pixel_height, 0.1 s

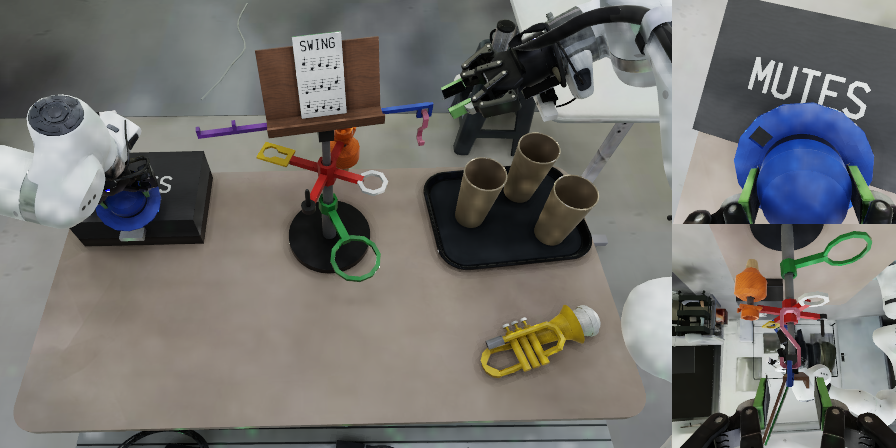R 188 594 622, -86 50 -13, 14 -2 -99, 45. L -425 808 581, -14 95 29, 94 3 34, 75. Camera 982, -1 84 54, 100 1 0

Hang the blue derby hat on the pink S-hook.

R453100389500500500499 L130210177512503507459
